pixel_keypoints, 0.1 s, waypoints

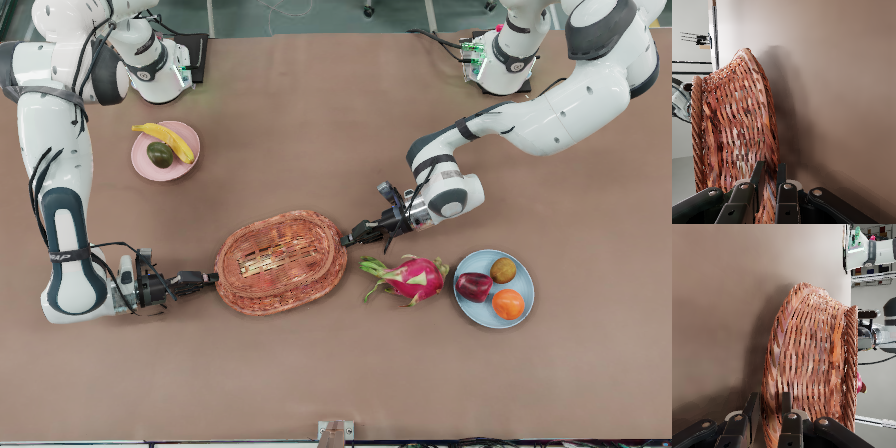R -311 141 1031, 90 -11 43, 35 -42 -84, 19. L 29 47 1061, -88 38 29, 38 21 90, 11. Camera 1045, -2 -35 -94

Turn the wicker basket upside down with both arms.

R328595500378586503379578496 L553500501514528505508523493
